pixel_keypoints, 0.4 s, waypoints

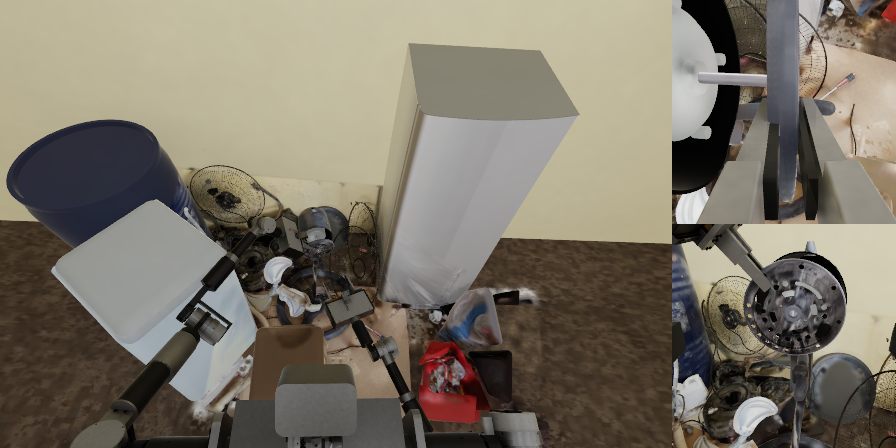R -2 214 1295, -41 -69 60, 91 -29 29, 82. L -108 88 1410, 58 31 76, 28 79 -54, 6. Camera 1856, 2 -63 -77

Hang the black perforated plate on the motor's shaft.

R512624504487591504511578504 L453519503473533505473529500
